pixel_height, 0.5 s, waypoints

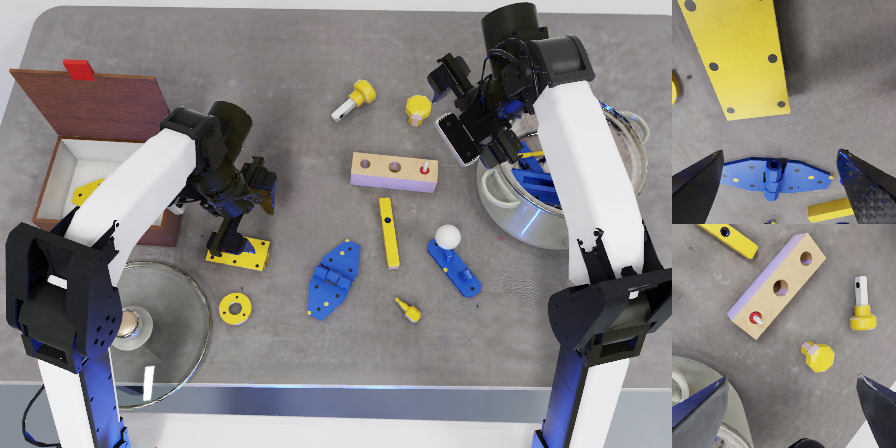R 176 668 460, -24 92 32, -57 -40 72, 78. L -112 799 348, 31 94 -13, 34 2 94, 69. Camera 882, 1 91 41, 100 -1 0

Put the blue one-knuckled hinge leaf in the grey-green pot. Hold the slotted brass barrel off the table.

R404161177489485490504 L213231085504483508501
